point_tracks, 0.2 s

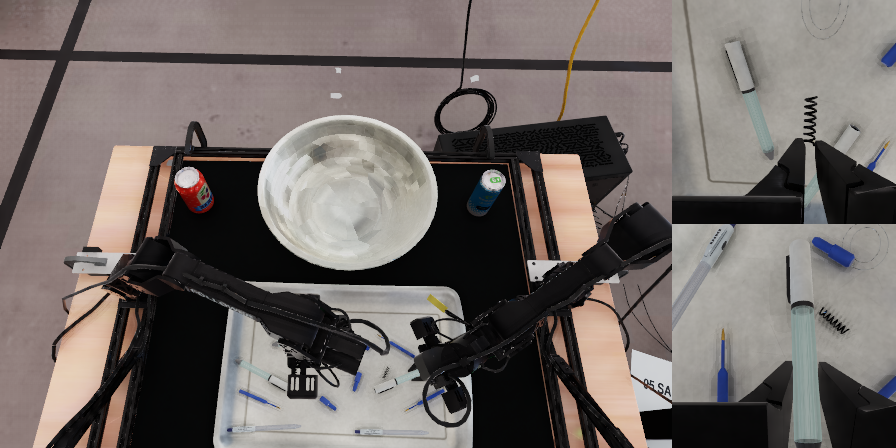R 157 302 942, -62 52 59, -35 -85 38, 13. L -58 241 889, -2 41 91, -1 91 -41, 5. Camera 1024, 0 -43 -90
0: (460.1, 353.1, 0.871)
1: (417.5, 382.5, 0.936)
2: (410.6, 366.3, 0.949)
10: (302.2, 339.2, 0.780)
11: (305.1, 357.8, 0.884)
12: (305.6, 344.4, 0.894)

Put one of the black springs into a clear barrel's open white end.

0: (437.3, 350.8, 0.854)
1: (385.4, 367.2, 0.920)
2: (384.0, 356.8, 0.928)
10: (302.2, 339.2, 0.780)
11: (305.1, 356.5, 0.885)
12: (305.5, 345.7, 0.893)
